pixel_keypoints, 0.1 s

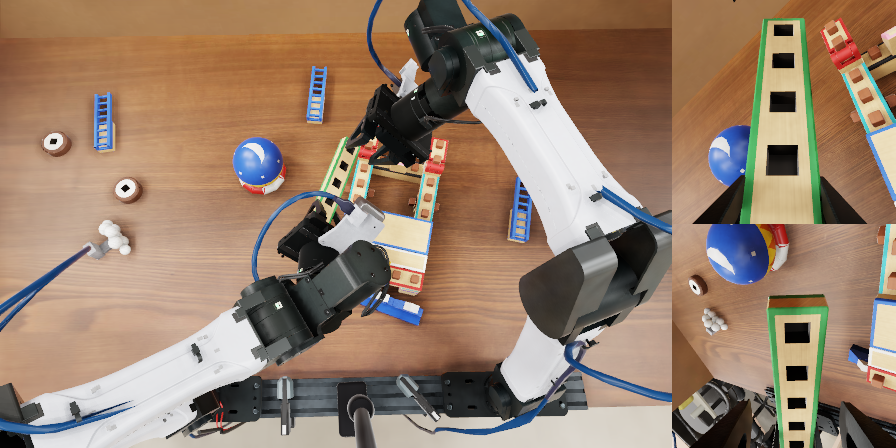R 37 -106 616, -63 33 71, 75 50 44, 44. L -20 -18 625, 1 -68 73, 75 49 44, 31. Camera 780, 0 -30 -95

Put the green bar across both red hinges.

R589327500510373500541410500 L484574500491487489481478511
